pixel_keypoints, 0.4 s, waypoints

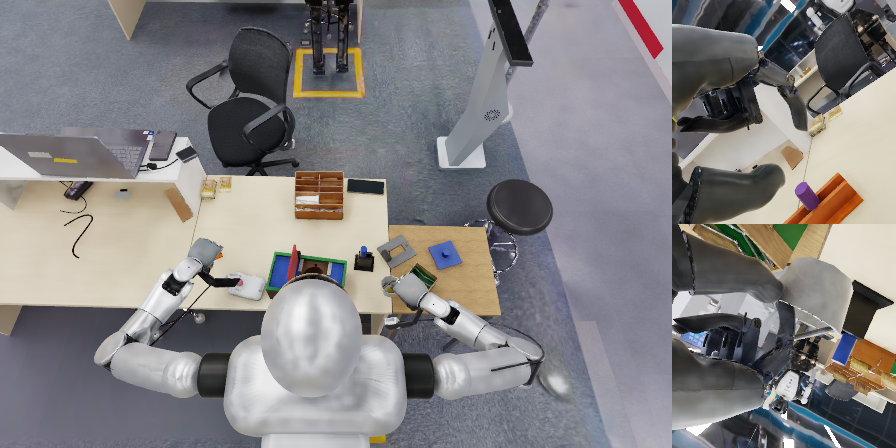R 211 236 1336, -1 12 99, -72 -69 8, 1, tips 40 135 91, 40 141 113, 15 109 55, -1 115 59, -24 114 57. L -424 116 1346, -26 12 96, -47 85 -24, 37, tips 42 -118 95, 44 -152 129, 17 -105 64, 1 -110 63, -23 -110 63. Camera 1402, 0 -48 -88

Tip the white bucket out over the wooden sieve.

R569603495564602496562599495t500500500l500500500 L378547499374562498385537500t500500499i500501500r500500500
